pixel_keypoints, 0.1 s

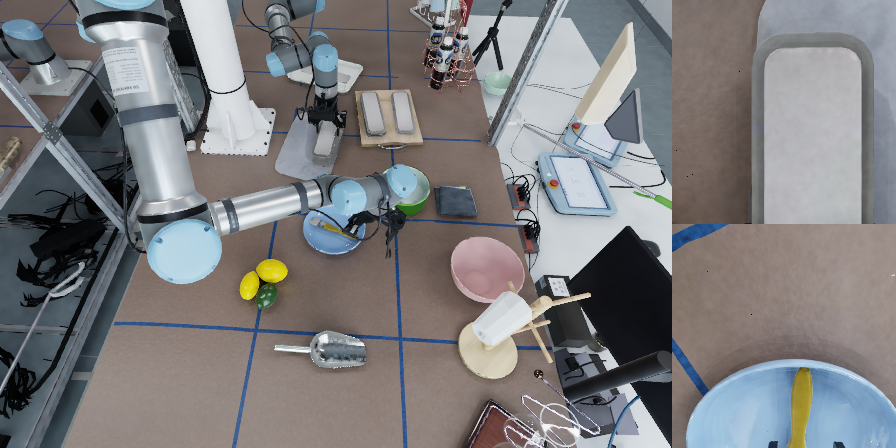R 40 6 1124, -37 35 86, -45 74 -50, 40. L -31 -346 1388, 0 57 82, -98 -15 10, 75. Camera 1007, 0 -56 -83

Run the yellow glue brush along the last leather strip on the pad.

R529492531516504526510523531 L507304499496343498517346501
